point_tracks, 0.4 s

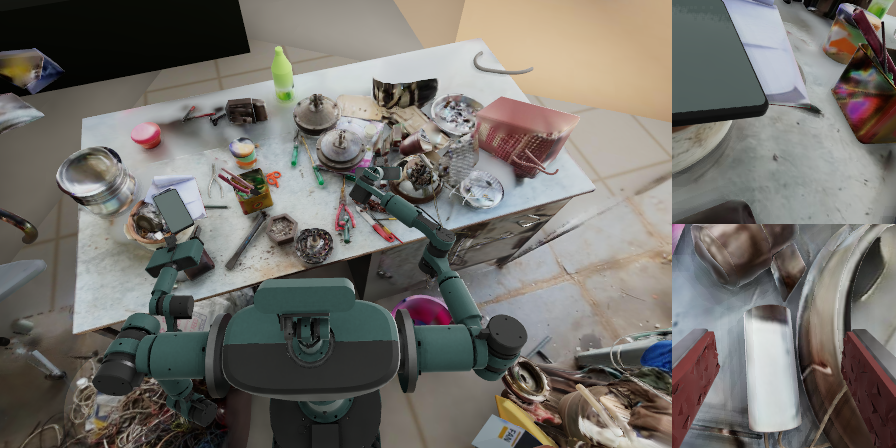R 178 -192 1389, 26 -15 95, 97 2 -26, 45. L -478 32 1167, -4 -65 76, 94 -28 -18, 86. Camera 1189, 0 -48 -88
0: (378.6, 173.6, 1.275)
1: (374.8, 173.2, 1.398)
2: (391.9, 172.8, 1.381)
10: (174.1, 261.6, 1.076)
11: (199.9, 229.6, 1.158)
12: (170.8, 238.6, 1.177)

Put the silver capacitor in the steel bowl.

0: (378.5, 173.9, 1.282)
1: (374.9, 173.4, 1.405)
2: (391.9, 173.3, 1.388)
10: (174.1, 261.5, 1.076)
11: (199.9, 229.5, 1.158)
12: (170.8, 238.5, 1.177)
